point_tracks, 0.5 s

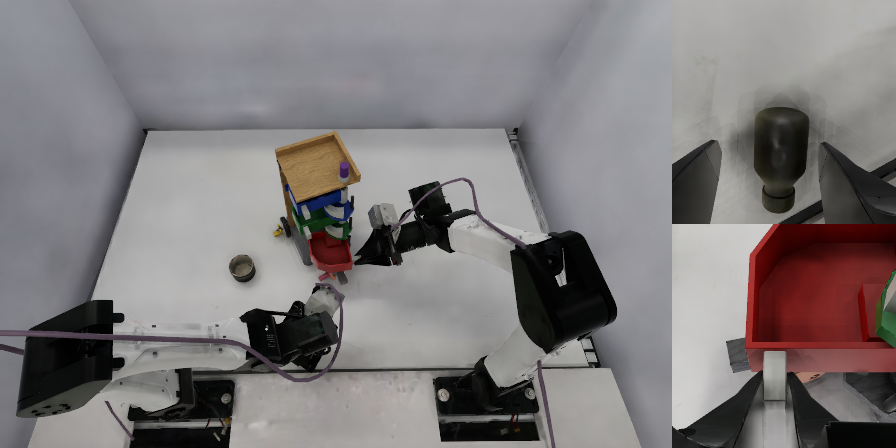R 49 75 830, -95 28 14, -18 -85 50, 10. L -63 256 814, 27 9 96, 83 48 -28, 48. Camera 852, 1 -53 -85
0: (412.8, 243.3, 0.813)
1: (360.2, 264.8, 0.823)
2: (357.4, 252.5, 0.838)
10: (284.1, 358.2, 0.698)
11: (319.7, 353.7, 0.804)
12: (293.5, 335.5, 0.823)

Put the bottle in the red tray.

0: (412.7, 243.2, 0.813)
1: (359.6, 262.5, 0.825)
2: (357.7, 254.3, 0.835)
10: (286.3, 358.3, 0.699)
11: (321.8, 355.0, 0.804)
12: (296.1, 336.1, 0.824)
